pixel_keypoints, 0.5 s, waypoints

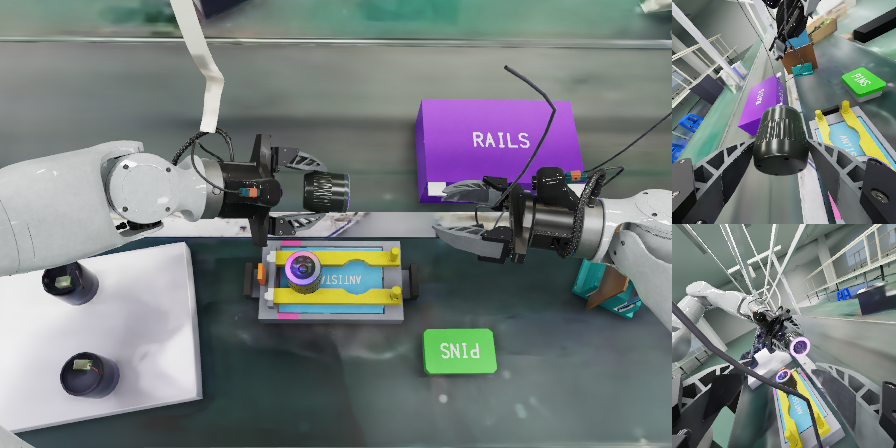R 146 -13 673, -97 -14 18, 22 -60 77, 78. L -26 -46 738, 81 -1 58, -5 100 8, 58. Camera 859, 1 -38 -92

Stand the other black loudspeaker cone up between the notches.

R704504500608522497612454502 L457493503547512438542440437
